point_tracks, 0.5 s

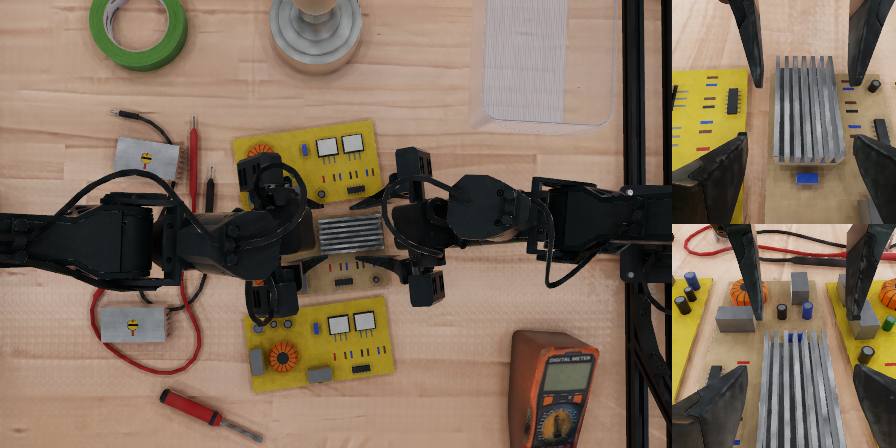R 33 11 654, -87 10 48, -9 -99 4, 57. L -26 9 648, 70 -5 71, 10 99 -3, 57. Camera 704, 4 -3 -100
0: (458.1, 222.6, 0.597)
1: (365.4, 263.9, 0.653)
2: (359.5, 201.6, 0.656)
10: (232.5, 237.9, 0.563)
11: (318.1, 263.0, 0.647)
12: (312.0, 200.0, 0.649)

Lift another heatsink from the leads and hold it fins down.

0: (473.5, 229.6, 0.571)
1: (372.9, 273.4, 0.618)
2: (365.6, 206.6, 0.620)
10: (175.6, 213.1, 0.552)
11: (267.2, 246.1, 0.638)
12: (264.4, 181.6, 0.640)
